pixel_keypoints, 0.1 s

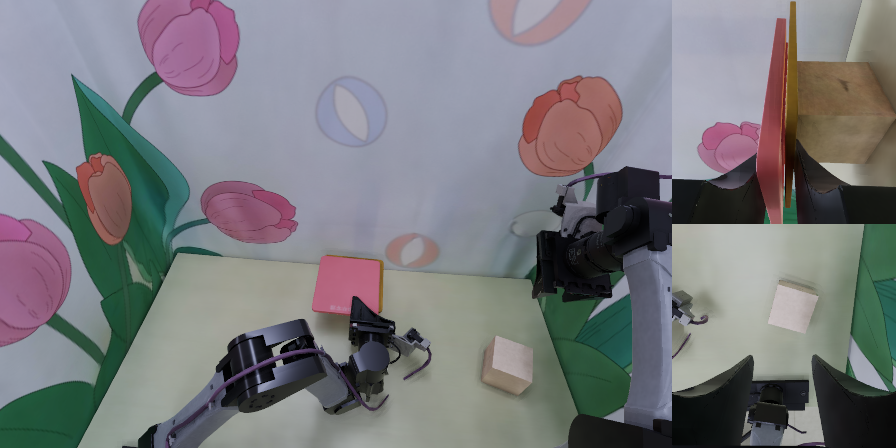R 376 119 609, 3 33 94, 99 10 -6, 49. L 52 190 835, 11 -70 70, -1 71 71, 17. Camera 815, 1 -71 -71

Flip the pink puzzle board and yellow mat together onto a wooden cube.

R760583500691597500735604500 L518690501521626505522611496
